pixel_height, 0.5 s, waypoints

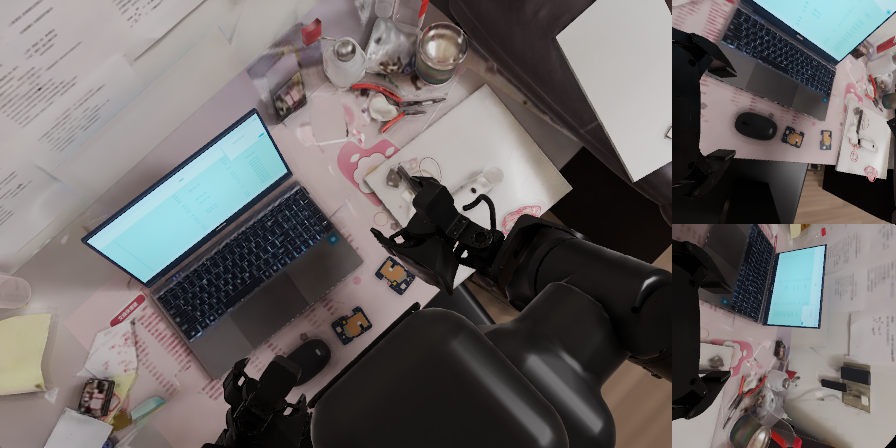R 88 1053 227, -66 56 50, 61 2 79, 105. L -106 1115 -70, 18 89 43, 84 9 -54, 105. Camera 1205, 0 98 18, 100 0 0

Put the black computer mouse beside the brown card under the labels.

L297374070483538503500
